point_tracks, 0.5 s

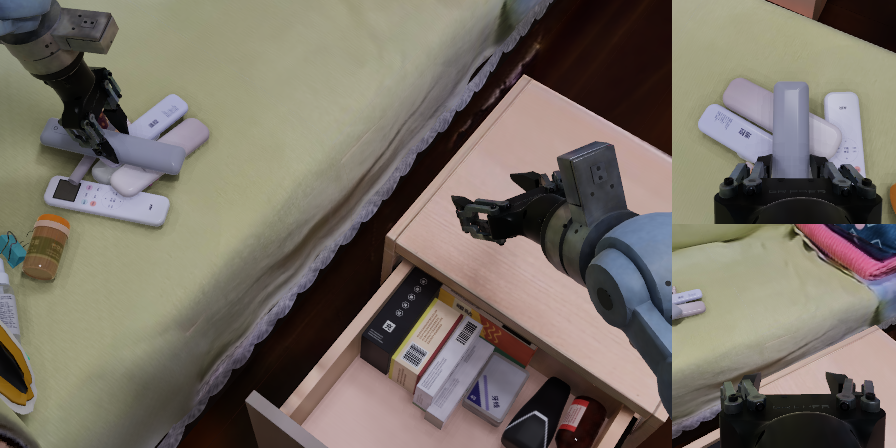R 162 -39 924, -29 -26 92, 92 -34 19, 71. L -290 -105 1132, 19 50 85, -23 86 -45, 40. Camera 958, 0 -50 -87
0: (540.9, 216.1, 0.813)
1: (447.4, 202.7, 0.915)
2: (521.1, 174.8, 0.932)
10: (79.3, 89.3, 1.030)
11: (111.6, 164.6, 1.118)
12: (127.1, 127.6, 1.145)

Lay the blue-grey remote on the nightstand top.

0: (536.3, 214.5, 0.815)
1: (443.3, 201.2, 0.916)
2: (515.0, 173.0, 0.934)
10: (77.5, 86.2, 1.024)
11: (114.7, 149.9, 1.121)
12: (119.9, 137.6, 1.131)
